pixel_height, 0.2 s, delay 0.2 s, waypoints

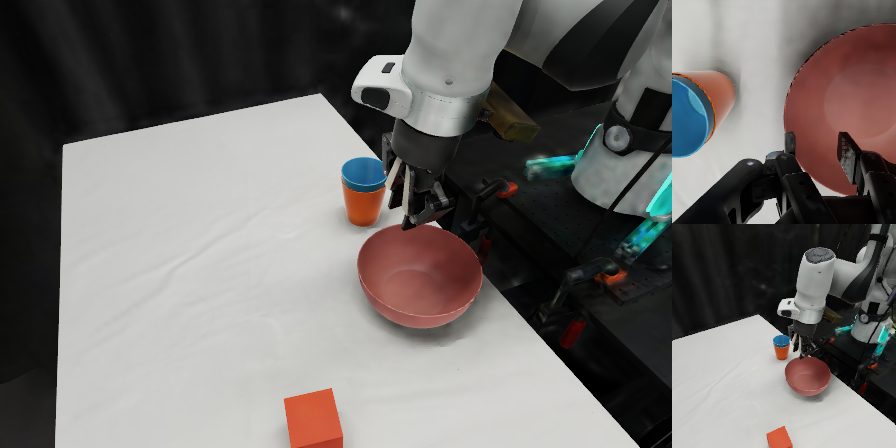R 92 399 451, -7 99 14, 40 16 -90, 37. Camera 522, 0 68 73, 100 0 0

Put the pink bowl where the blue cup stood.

R462298104507500502501
